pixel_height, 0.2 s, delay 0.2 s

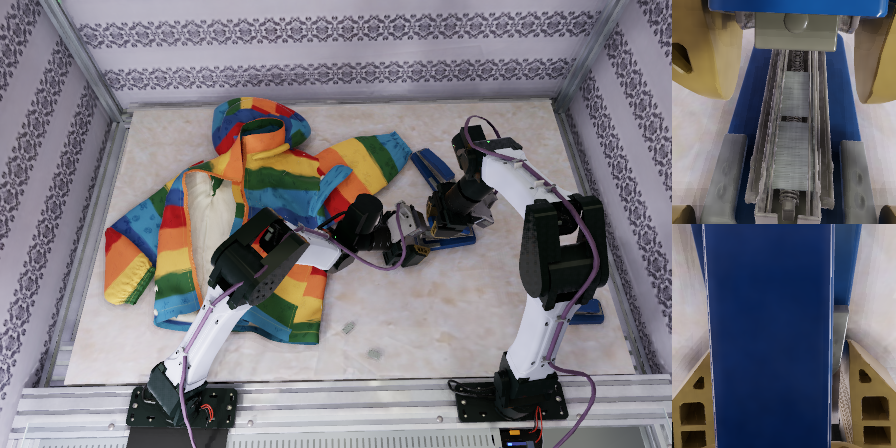R 193 885 499, -37 93 -4, 14 2 -99, 25. L 174 942 497, 91 38 19, 20 1 -98, 59. Camera 953, -1 87 49, 100 1 0

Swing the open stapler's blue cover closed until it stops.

R432236027498500498497 L421239011498501501486
